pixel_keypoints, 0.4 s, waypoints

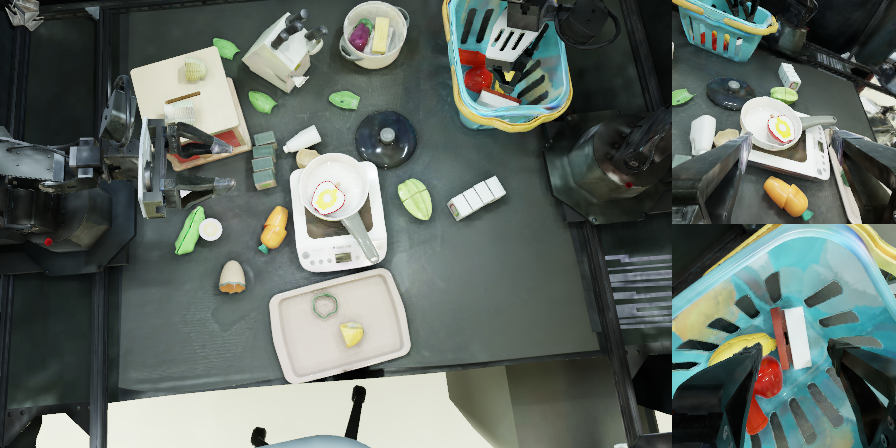R 297 -247 741, 33 48 81, -53 81 -26, 50. L -154 -81 628, 97 -7 22, 18 81 -56, 60. Camera 783, -1 -21 -98

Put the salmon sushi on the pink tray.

R667235605678297590658340588 L301419500393446500390384500
